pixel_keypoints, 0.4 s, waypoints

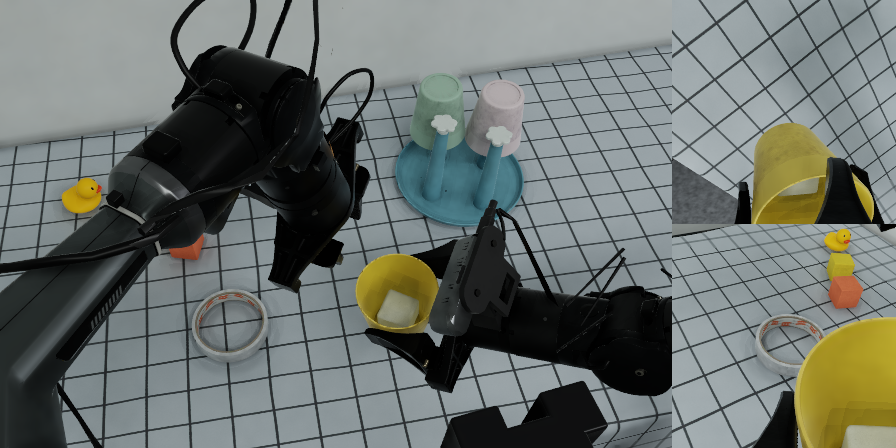R 55 72 635, -82 -8 56, 38 -81 44, 72. L 1 7 599, 23 35 91, 37 -90 25, 38. Camera 730, 0 -60 -80

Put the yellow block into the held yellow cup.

R680643500542672503573556498 L349394701398441671372521661
